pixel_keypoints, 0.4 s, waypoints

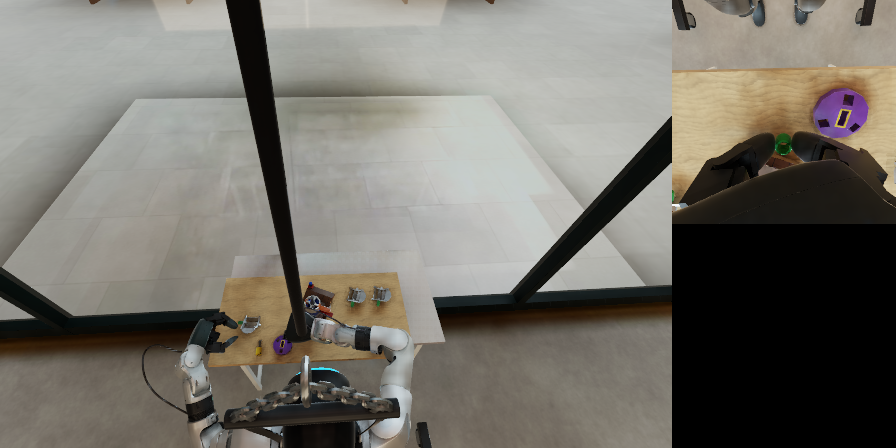R -104 345 926, -1 62 79, -100 2 -3, 14, tips -25 68 123, -25 90 121, -58 39 54. L -292 312 871, 84 13 52, -20 -83 52, 20, tips 13 66 125, 12 89 123, 46 35 50. Camera 1056, 1 -66 -75

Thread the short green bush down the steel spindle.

R465586466471614471465611474i500500500 L354665500399649503400674497t500501500i500500500
